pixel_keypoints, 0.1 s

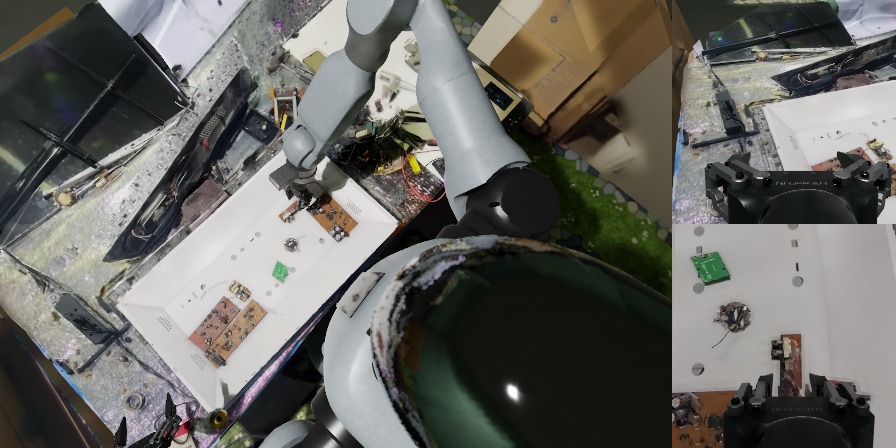R -123 -59 1069, -19 39 90, -66 -73 17, 44. L -415 395 784, -38 -55 74, 88 -47 10, 102. Camera 1076, 0 -22 -97

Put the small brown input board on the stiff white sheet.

R462444511464483510452463509
